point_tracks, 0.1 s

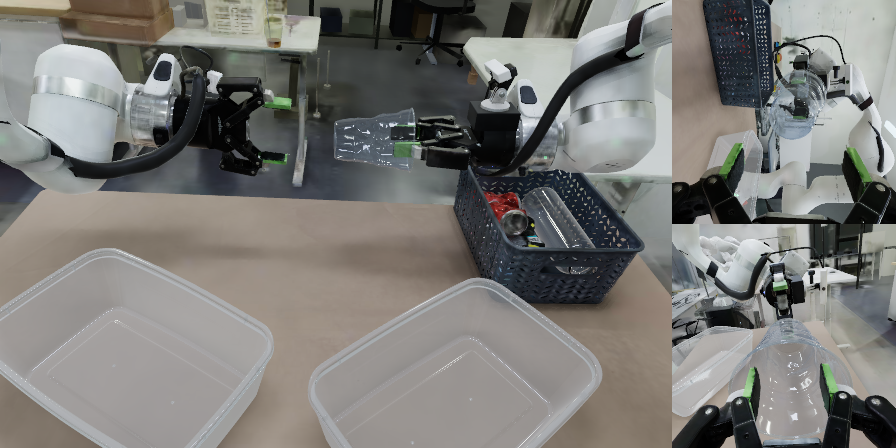R 93 -126 710, -100 -2 3, 3 -56 82, 56. L -70 -136 705, 99 8 8, 11 -77 -63, 83. Camera 573, 6 -79 -61
0: (477.7, 141.4, 0.706)
1: (399.7, 151.5, 0.678)
2: (395.8, 130.4, 0.741)
10: (208.5, 125.4, 0.696)
11: (291.4, 101.1, 0.673)
12: (287.8, 162.6, 0.738)

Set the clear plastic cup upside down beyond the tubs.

0: (471.4, 139.7, 0.711)
1: (394.8, 148.4, 0.678)
2: (390.1, 126.0, 0.739)
10: (209.6, 127.0, 0.697)
11: (291.4, 99.7, 0.672)
12: (290.0, 162.3, 0.735)
